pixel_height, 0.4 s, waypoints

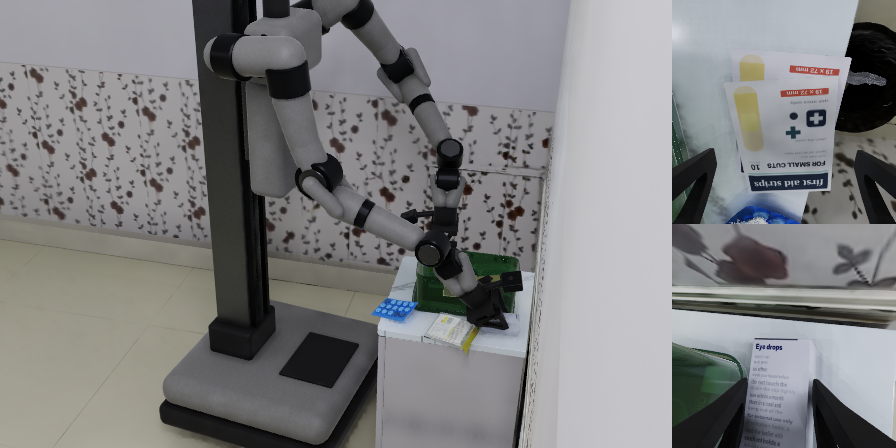R 369 1058 1530, 68 71 16, -8 30 -95, 40. L 266 1051 1807, -1 100 -1, 16 1 99, 88. Base. Camera 1091, 0 47 88, 100 0 0

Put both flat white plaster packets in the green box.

R480278148499505503498 L442253040500500500502
